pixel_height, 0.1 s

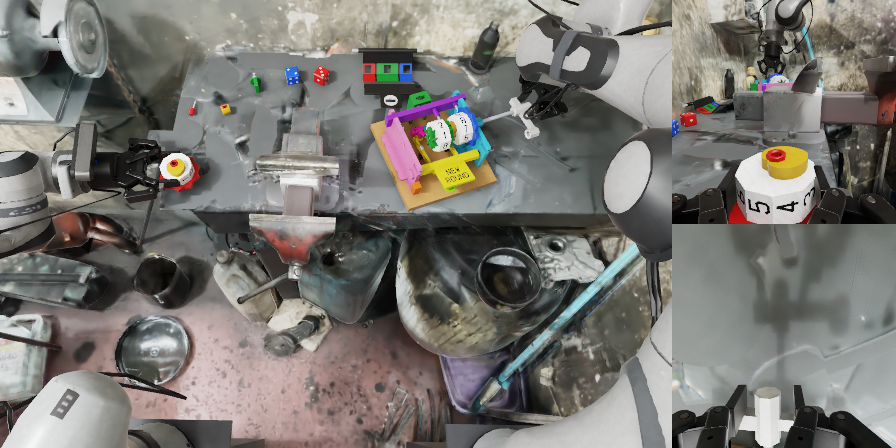R 422 848 639, -6 99 10, 35 11 -93, 42. L -327 861 491, 99 10 9, 9 0 -100, 63. Camera 922, 1 92 39, 100 -1 0

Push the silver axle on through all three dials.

R528106078501500500501 L176169062500500500459
